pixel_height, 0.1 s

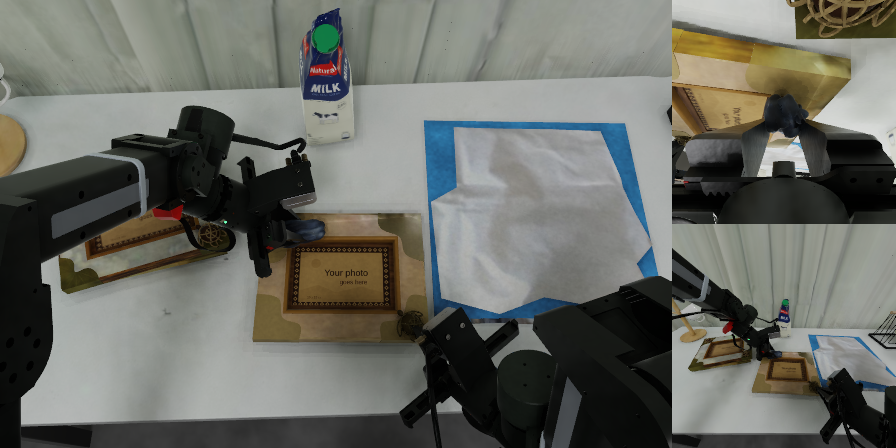R 91 663 171, -53 47 70, -80 0 -60, 0. L -67 656 311, 61 79 7, -20 7 98, 26. Camera 702, -2 90 44, 100 2 0

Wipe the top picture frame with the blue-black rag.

R421340029495501498500 L316239039497501500474
